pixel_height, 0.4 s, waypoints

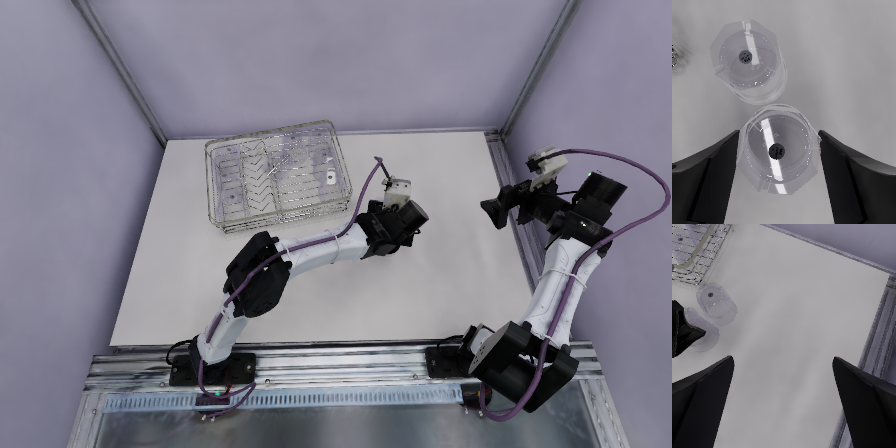R 347 668 463, -43 34 83, 89 0 46, 90. L 121 841 484, 17 64 75, 98 -1 -21, 68. Camera 947, -2 86 51, 100 2 0

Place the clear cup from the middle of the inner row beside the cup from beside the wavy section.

R502195279500500500500 L388232082499500501460
